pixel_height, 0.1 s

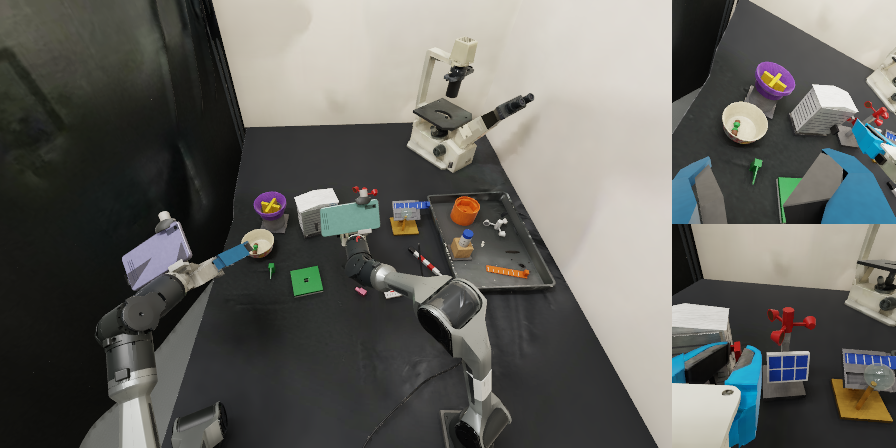R 26 735 689, -11 33 94, 99 1 12, 21. L -263 589 445, 16 47 87, 88 -46 8, 125. Camera 858, -1 75 66, 100 1 0

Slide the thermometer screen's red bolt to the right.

R346213119499499500499 L226246269500500500501
